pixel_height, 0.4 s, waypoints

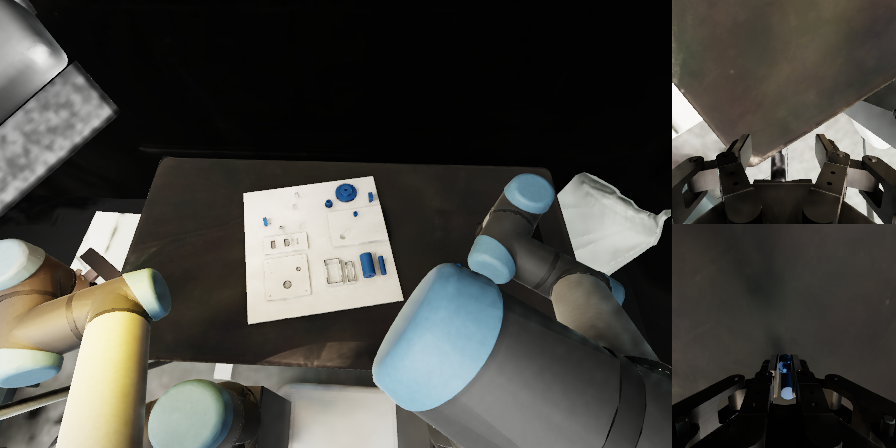R 325 818 356, 0 100 -1, -3 -1 -100, 11. L -464 752 203, 0 100 0, 80 0 -59, 58. Camera 894, -1 87 49, 100 2 0

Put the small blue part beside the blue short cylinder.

R473270029501498499489 L117319143500500500499
